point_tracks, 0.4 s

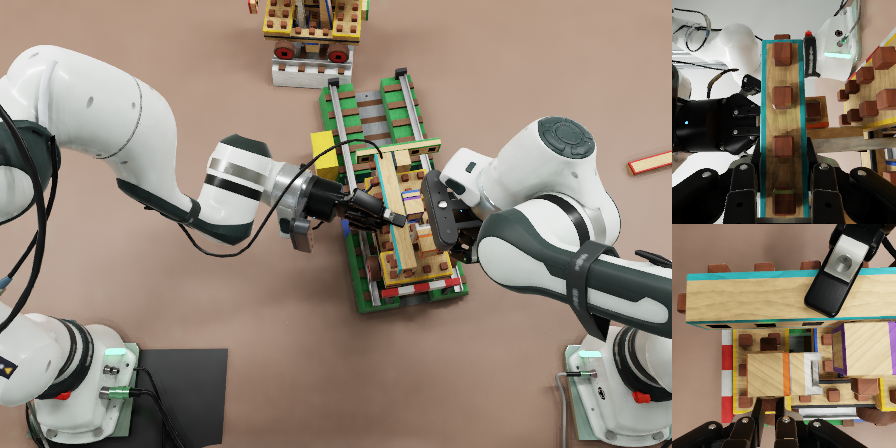R 196 35 894, -22 40 89, -15 -92 37, 13. L 110 0 877, 94 31 -13, 2 34 94, 32. Camera 1035, -1 -35 -94
0: (475.7, 215.9, 0.787)
1: (446.7, 251.7, 0.888)
2: (442.4, 234.6, 0.900)
10: (334.2, 203.2, 0.893)
11: (396.3, 228.9, 0.902)
12: (399.2, 218.7, 0.853)

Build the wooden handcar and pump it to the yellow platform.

0: (476.1, 216.2, 0.784)
1: (445.5, 247.9, 0.888)
2: (442.8, 237.4, 0.895)
10: (334.2, 203.2, 0.893)
11: (397.2, 225.9, 0.887)
12: (398.3, 222.0, 0.868)
